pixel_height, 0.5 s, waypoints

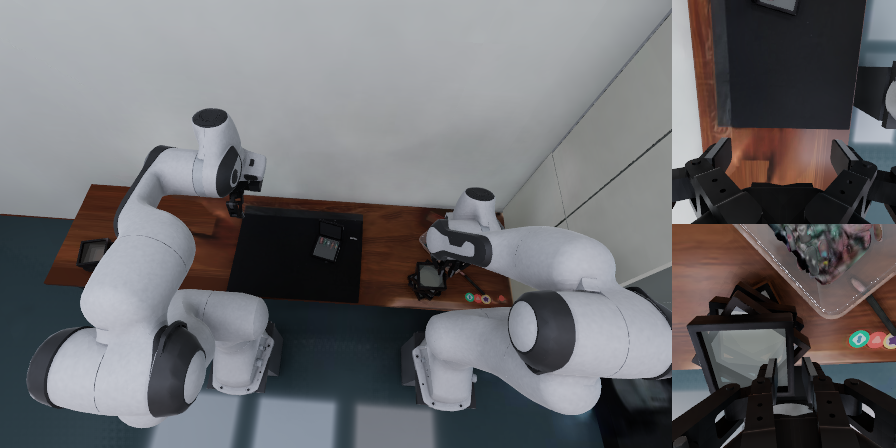R 355 1037 390, -2 97 -26, 100 0 -6, 22. L -257 845 526, -2 100 1, -7 1 -100, 85. Camera 1156, 1 88 47, 100 -1 0

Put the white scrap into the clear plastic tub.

R405246142514434513500 L244202311500500500501
